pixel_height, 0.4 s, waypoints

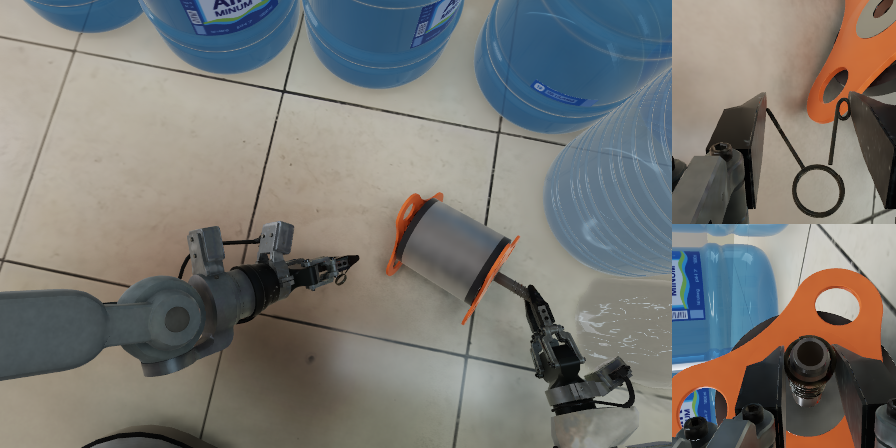R 289 658 24, -16 30 94, 14 95 -28, 22. L 22 701 80, 73 62 30, 66 -75 -3, 37. Camera 772, 1 98 19, 100 -1 0

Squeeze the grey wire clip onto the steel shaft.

R533304074496504532478 L356252071483495486489
